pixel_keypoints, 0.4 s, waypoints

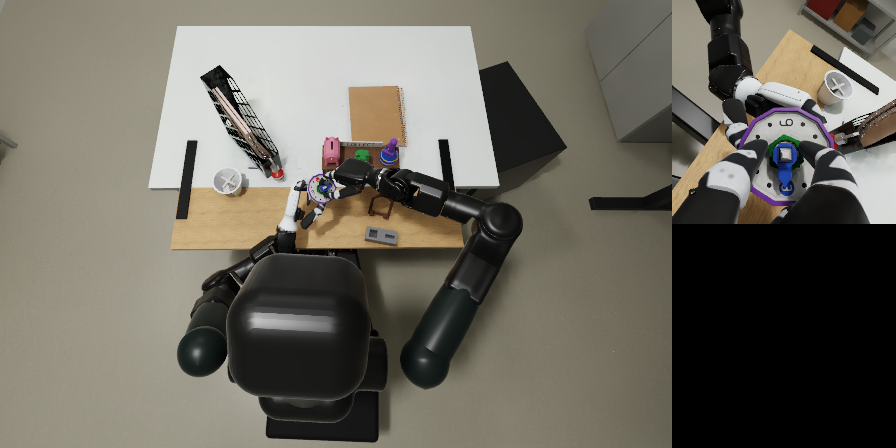R -38 -95 934, -75 27 60, -39 -92 -7, 23, tips 7 50 210, 13 89 202, -3 55 138, -25 64 135, -47 75 136. L -41 -98 969, 81 -30 -50, -41 -90 -12, 37, tips 7 47 189, 16 136 186, 25 88 133, 47 96 126, 69 107 120. Camera 1120, 1 -32 -95

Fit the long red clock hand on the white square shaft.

R526418459493457462485429462t500501500i500500500 L455469498485444500488454495t500499500i500500500
